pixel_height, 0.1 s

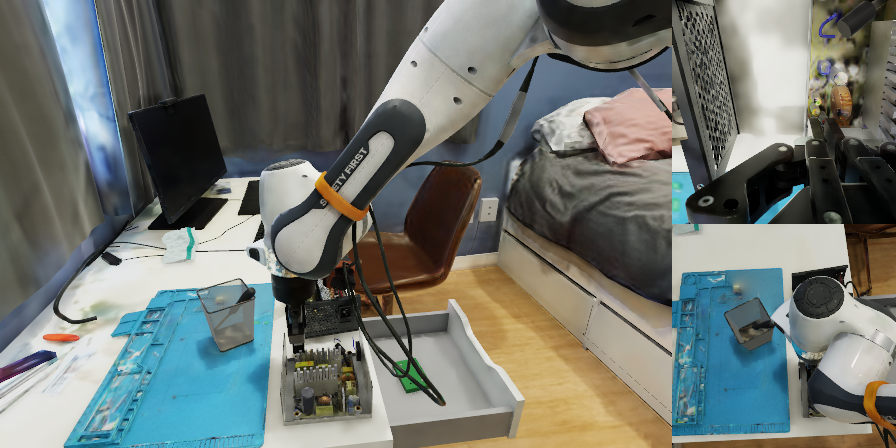R -82 489 561, 1 100 -1, 9 -1 -100, 4. Camera 535, -1 40 92, 100 2 0

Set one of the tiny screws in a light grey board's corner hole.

R298348038501501501496
